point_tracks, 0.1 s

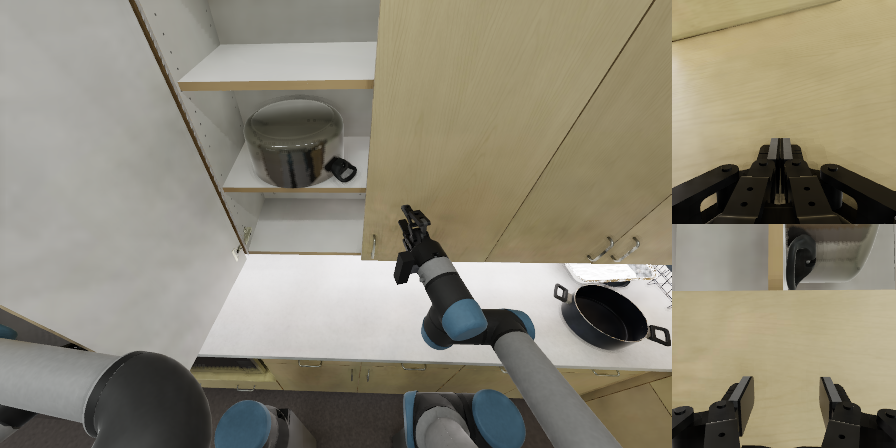R 179 -16 694, -22 -71 67, -3 -68 -73, 45. L -467 231 547, 59 -55 60, 18 -63 -76, 1. Camera 1161, -2 -68 -73
0: (426.2, 254.4, 0.614)
1: (403.6, 226.3, 0.718)
2: (407.7, 208.7, 0.670)
10: (31.4, 392.1, 0.475)
11: (103.6, 336.2, 0.539)
12: (108.4, 339.3, 0.555)

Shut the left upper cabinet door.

0: (426.2, 254.4, 0.614)
1: (403.6, 226.3, 0.718)
2: (407.8, 208.6, 0.670)
10: (43.7, 397.7, 0.469)
11: (113.9, 338.8, 0.534)
12: (118.6, 342.1, 0.549)
